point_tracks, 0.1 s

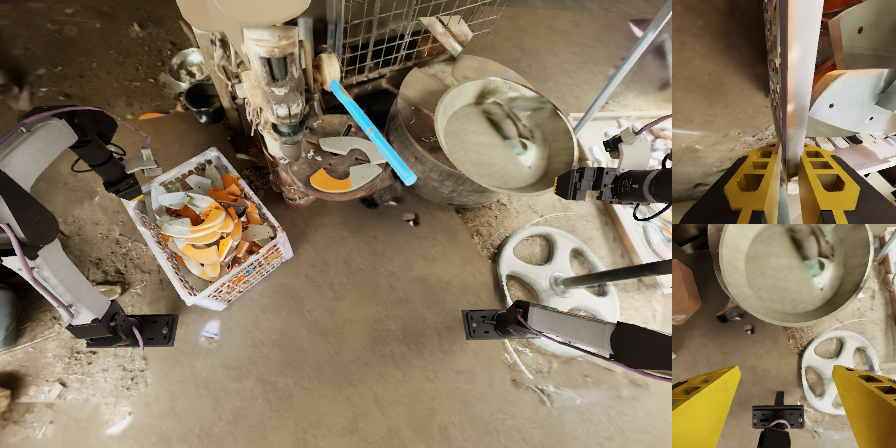R 527 -80 572, -5 -13 99, 100 3 6, 94. L -561 -84 752, 3 54 84, 63 64 -44, 13. Camera 927, 6 -35 -93
0: (650.2, 186.3, 0.453)
1: (556.6, 185.8, 0.569)
2: (606.9, 187.8, 0.576)
10: (104.2, 163.1, 0.651)
11: (138.5, 197.8, 0.744)
12: (135.0, 190.8, 0.759)

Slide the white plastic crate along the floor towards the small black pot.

0: (650.3, 186.3, 0.453)
1: (556.6, 185.7, 0.569)
2: (607.0, 187.7, 0.575)
10: (83.0, 154.5, 0.625)
11: (123.0, 186.8, 0.728)
12: (120.3, 182.4, 0.735)
